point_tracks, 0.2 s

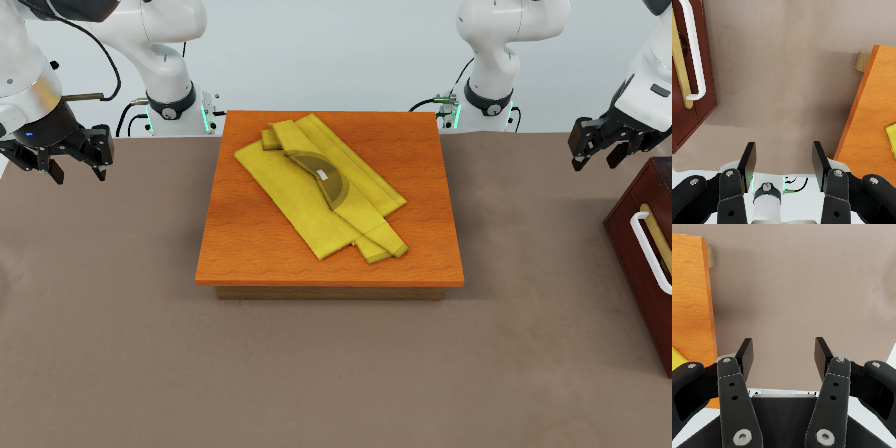R -379 -74 750, -5 46 89, -99 8 -10, 57. L 397 -96 776, -5 48 88, -99 7 -9, 55. Camera 870, 1 -59 -80
0: (43.1, 122.6, 0.644)
1: (107.5, 172.4, 0.754)
2: (53.2, 176.3, 0.746)
10: (640.1, 108.5, 0.671)
11: (572.0, 163.0, 0.773)
12: (618.2, 160.3, 0.780)

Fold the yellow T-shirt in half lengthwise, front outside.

0: (81.1, 111.5, 0.678)
1: (131.5, 161.4, 0.787)
2: (90.9, 164.9, 0.780)
10: (598.0, 117.1, 0.689)
11: (545.2, 173.8, 0.787)
12: (577.6, 168.0, 0.795)
